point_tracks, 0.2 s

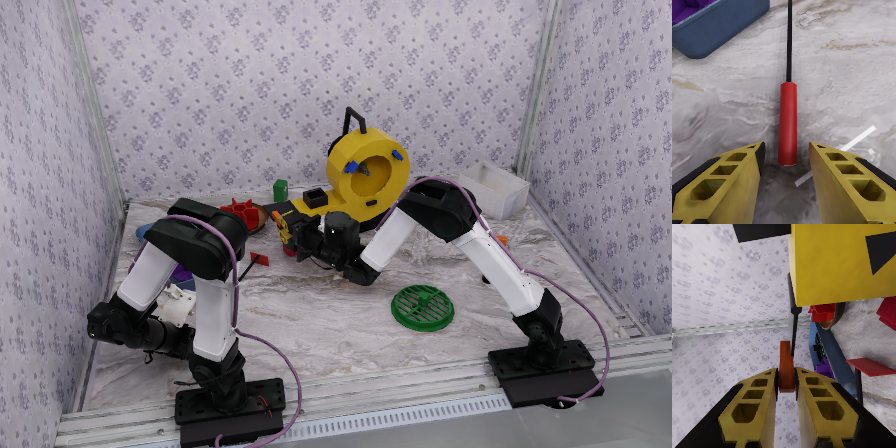R -126 -3 1394, -74 -42 52, -9 84 54, 14. L -303 242 1242, 26 26 93, 93 20 -32, 42. Camera 941, 0 -81 -58
0: (319.3, 245.3, 1.331)
1: (281.8, 216.6, 1.385)
2: (281.3, 228.8, 1.403)
10: (157.9, 336.2, 1.131)
11: (202.1, 345.0, 1.233)
12: (176.7, 337.3, 1.252)

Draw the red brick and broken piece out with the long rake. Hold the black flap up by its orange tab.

0: (319.9, 244.1, 1.332)
1: (282.0, 218.1, 1.389)
2: (281.7, 225.4, 1.400)
10: (157.9, 336.2, 1.131)
11: (201.2, 344.7, 1.233)
12: (177.5, 337.5, 1.252)
